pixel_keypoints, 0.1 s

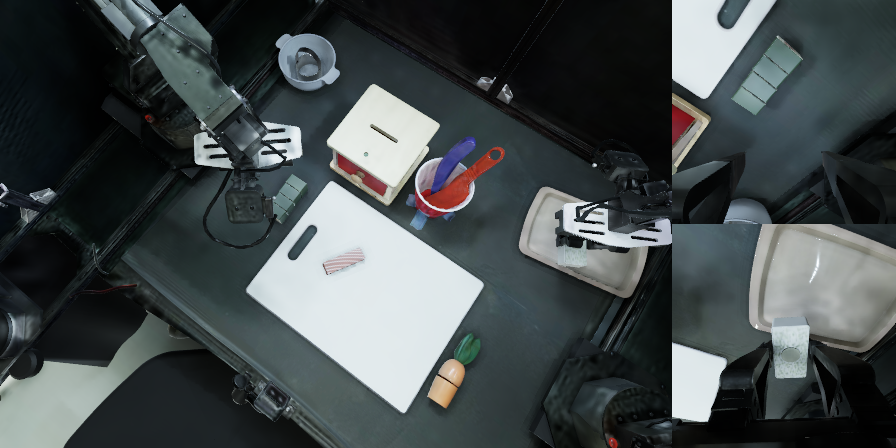R 408 32 626, 2 25 97, 99 14 -6, 36. L -122 -108 613, 1 9 100, -100 7 0, 59. Camera 703, -2 -24 -97

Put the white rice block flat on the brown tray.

R803498518744522514755526516 L410369500404407500453402500
